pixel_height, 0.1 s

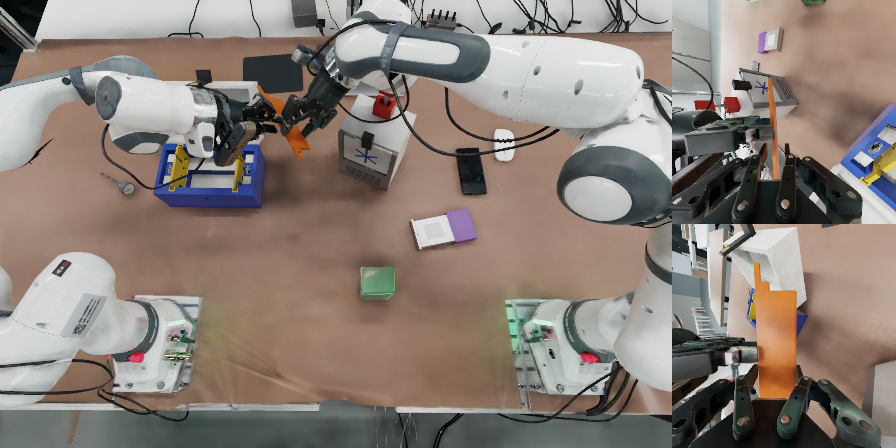R -116 700 465, -61 71 -34, 63 70 34, 60. L -163 682 480, 63 70 34, -62 72 -32, 28. Camera 933, -2 95 31, 100 2 0

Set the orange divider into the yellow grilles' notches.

R295134233500500500459 L277122249500498500501
